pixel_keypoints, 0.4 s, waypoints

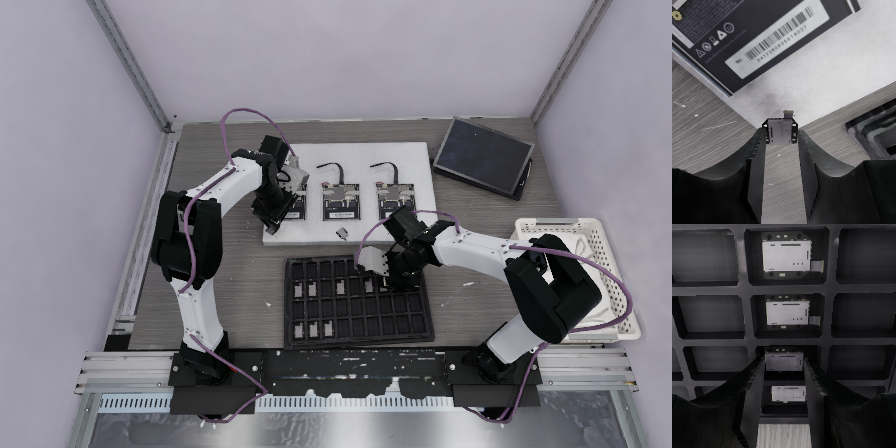R 150 146 995, -37 48 80, -4 -86 50, 28. L -162 2 1048, 12 38 92, 82 48 -30, 24. Camera 963, -2 -50 -87

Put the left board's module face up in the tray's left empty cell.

R587559500561599502560577497 L427469507444500510433493505
